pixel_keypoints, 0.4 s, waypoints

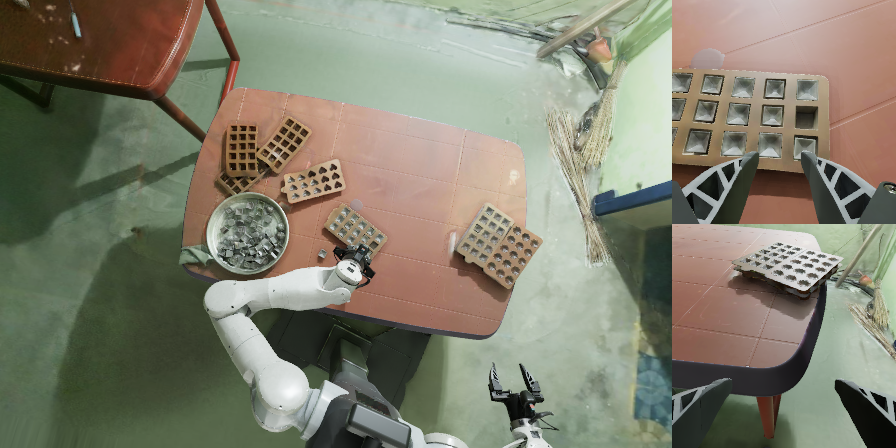R 529 450 1160, 2 -71 71, 100 2 -1, 82. L 79 94 1251, 29 -27 92, 82 57 -9, 34. Camera 1318, 0 -15 -99

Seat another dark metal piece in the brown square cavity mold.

L487566501505552501489537501
